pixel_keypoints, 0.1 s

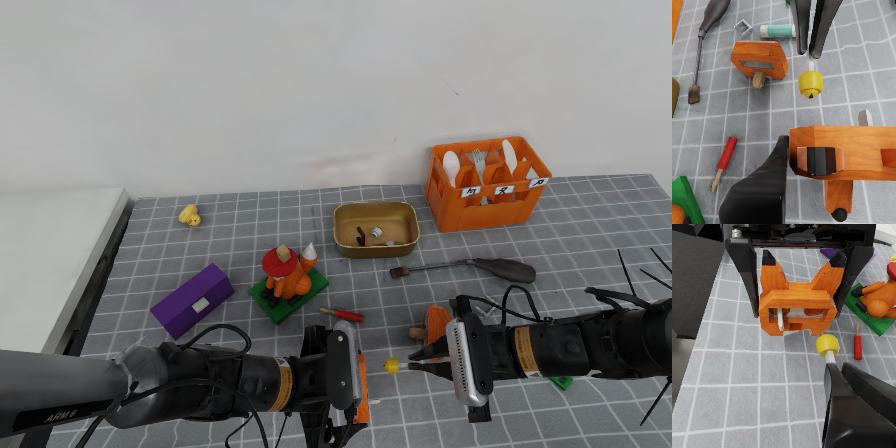R 110 186 507, -76 32 57, -4 -89 45, 3. L 24 221 512, 66 34 67, 5 87 -49, 82. Camera 616, -3 -66 -75

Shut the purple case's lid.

R673691499583719502581697498 L460728504527771525524699483
